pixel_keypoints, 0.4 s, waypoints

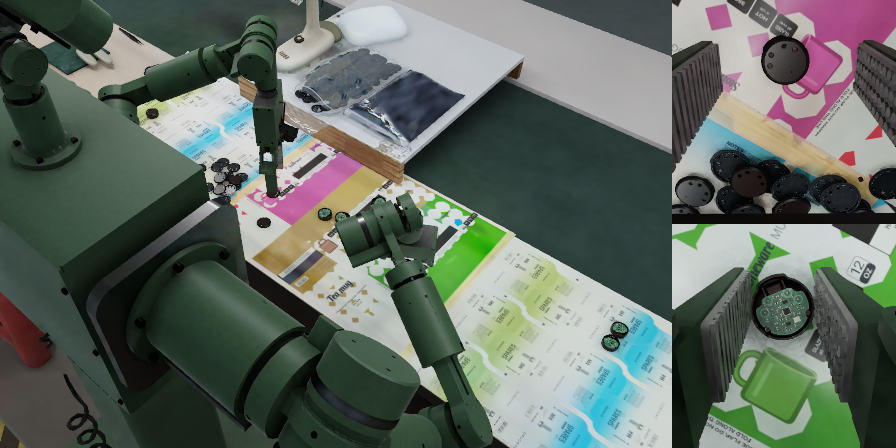R 138 71 1288, 10 26 96, 98 15 -14, 29. L -128 -101 1400, 0 67 74, -11 74 -67, 60. Camera 1022, 0 -67 -74

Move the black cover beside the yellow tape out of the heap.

R572534500560552500581558500 L433371509435449516440424501
